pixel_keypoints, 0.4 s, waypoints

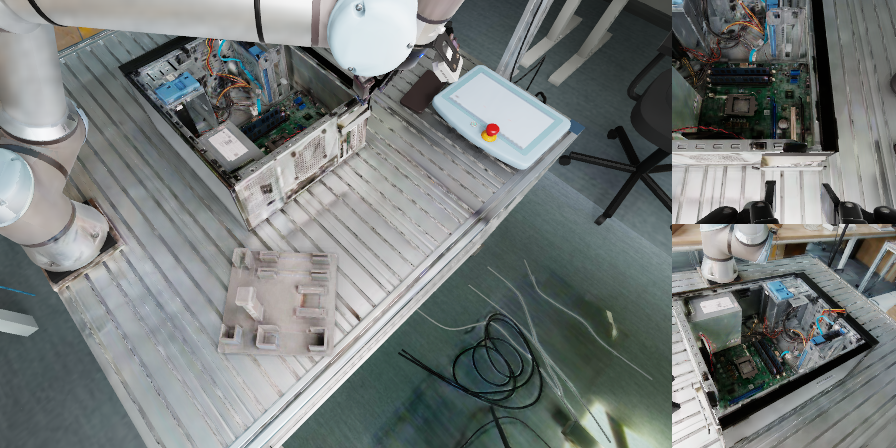R 66 -243 664, -24 20 95, 74 -60 31, 40. Camera 728, 0 -45 -89

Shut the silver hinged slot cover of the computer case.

done
